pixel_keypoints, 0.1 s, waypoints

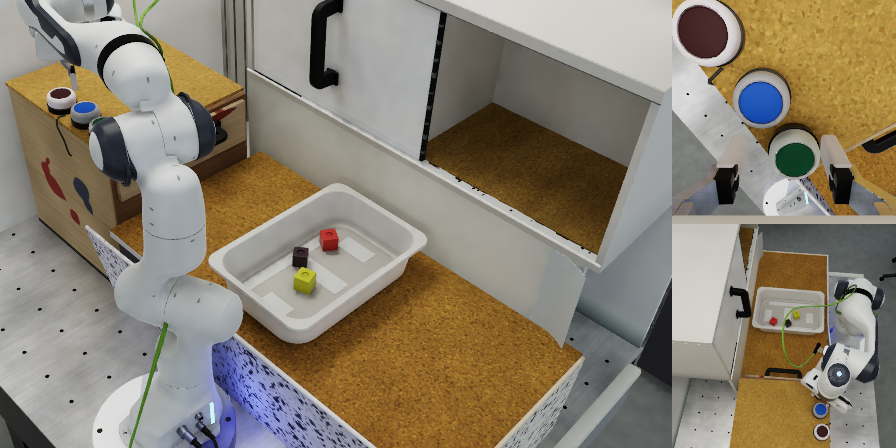R -548 -317 1805, -4 76 65, 97 -13 21, 60. Camera 1254, 5 -77 -64

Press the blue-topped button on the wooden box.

R253215498238290496283285499
